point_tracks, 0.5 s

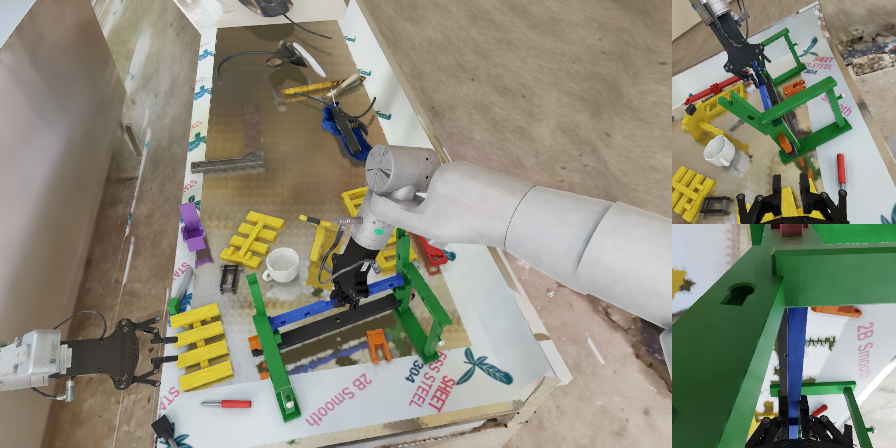R 5 119 692, -31 75 59, 38 66 -65, 9. L -236 176 594, 86 5 50, 14 94 -33, 18. Camera 694, 0 -68 -73
0: (365.0, 244.4, 0.622)
1: (335.8, 290.4, 0.702)
2: (342.7, 304.4, 0.683)
10: (65.3, 359.8, 0.534)
11: (167.0, 364.0, 0.588)
12: (166.8, 336.2, 0.600)

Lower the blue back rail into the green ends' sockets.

0: (365.3, 249.7, 0.631)
1: (337.4, 296.6, 0.708)
2: (342.0, 306.1, 0.695)
10: (65.3, 359.8, 0.534)
11: (167.0, 364.0, 0.588)
12: (166.8, 336.6, 0.600)
